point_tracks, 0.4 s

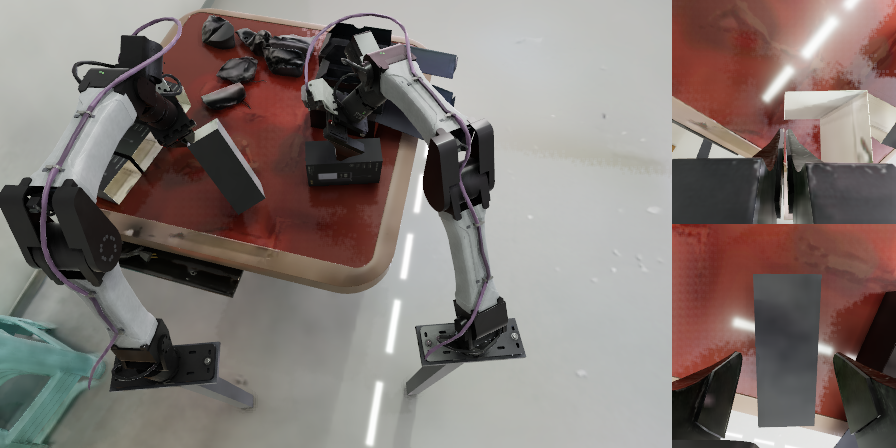R 5 -193 923, -61 38 70, -5 -90 44, 87. L -312 -178 857, -1 0 100, 86 -51 0, 2. Camera 861, -2 -48 -88
0: (373.7, 109.9, 0.839)
1: (339.7, 159.1, 0.899)
2: (337.1, 121.6, 0.947)
10: (166.1, 127.4, 0.737)
11: (194.0, 138.0, 0.857)
12: (185.3, 143.3, 0.857)

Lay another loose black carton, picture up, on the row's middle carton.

0: (373.6, 109.7, 0.839)
1: (339.6, 158.9, 0.899)
2: (337.0, 121.4, 0.946)
10: (155.9, 119.4, 0.728)
11: (179.1, 122.6, 0.846)
12: (170.4, 126.7, 0.845)
